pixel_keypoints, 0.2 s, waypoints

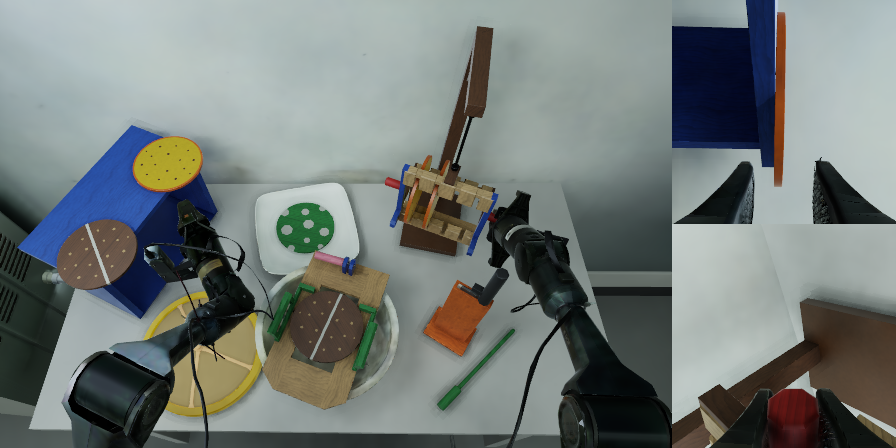R 317 -10 878, 6 -29 96, -28 92 29, 17. L -281 -24 852, -49 -74 46, -3 -51 -86, 23. Camera 944, -2 -51 -86

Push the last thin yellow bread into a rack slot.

R682522500663486503660499497 L377538513351455509358476514
